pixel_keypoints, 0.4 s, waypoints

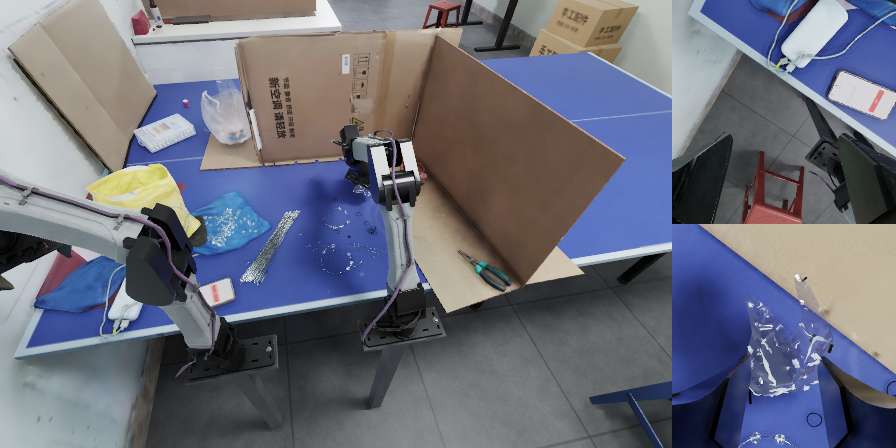R 100 -134 1112, 34 17 92, 81 45 -38, 54. L -526 74 555, -38 27 88, 71 -53 47, 87. Camera 793, 0 -67 -75

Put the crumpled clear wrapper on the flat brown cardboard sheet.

R551416511541427508558431526 L164544500235537500165591500
